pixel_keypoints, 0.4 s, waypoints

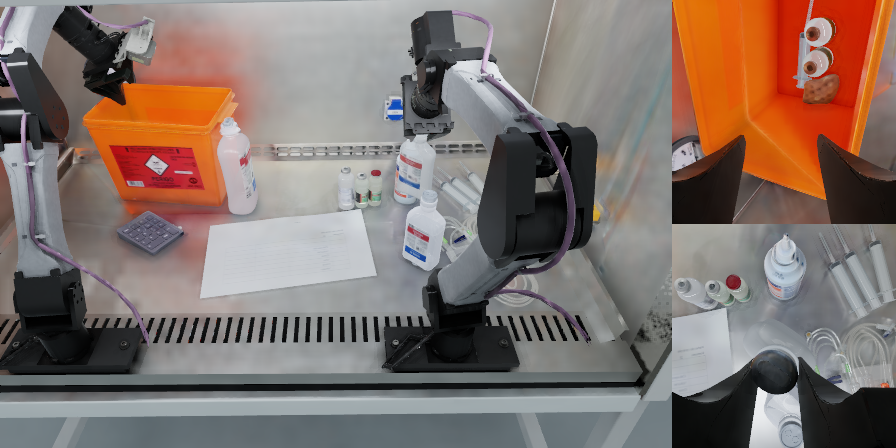R 154 -166 878, 2 0 100, 100 -2 -2, 28. L -429 -277 981, 42 44 79, -9 89 -45, 55. Camera 681, -1 -76 -64

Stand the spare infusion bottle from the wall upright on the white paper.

R510357511489386503500383509 L242235500287322498297276501
